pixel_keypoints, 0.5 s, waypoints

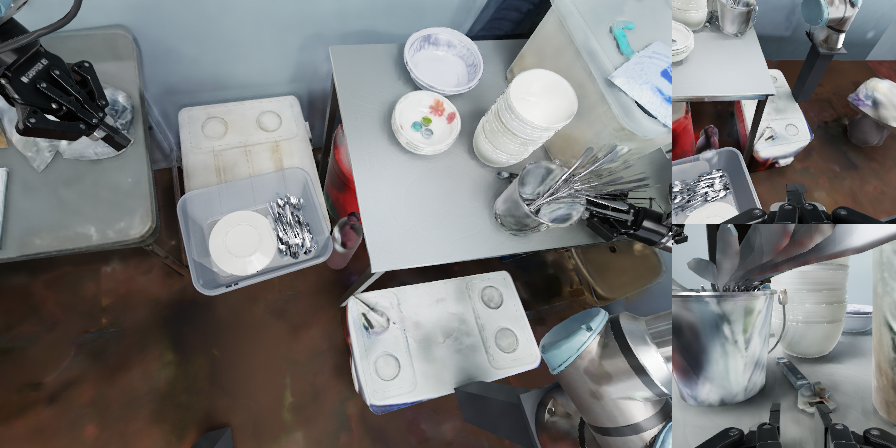R 566 -51 809, -87 -39 30, 49 -80 35, 30. L -286 -109 451, 52 54 66, -9 80 -59, 0. Camera 701, 11 -34 -93

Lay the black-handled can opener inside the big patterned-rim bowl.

R774467527717449524721428520 L178259500280381503285370497
